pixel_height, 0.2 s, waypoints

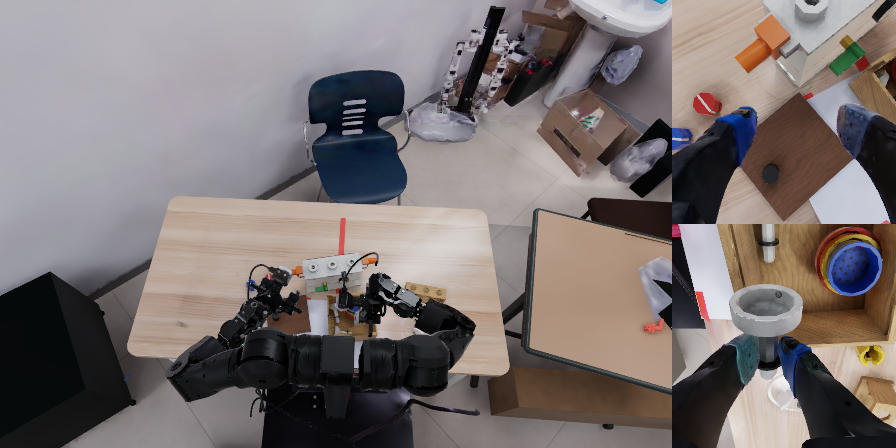R 95 1193 369, -12 99 -12, 7 12 99, 13. L -132 1158 451, 34 71 62, 87 1 -49, 51. Camera 1324, 1 86 50, 100 -1 0

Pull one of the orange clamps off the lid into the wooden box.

R364321103495490491487 L289289165500500500500
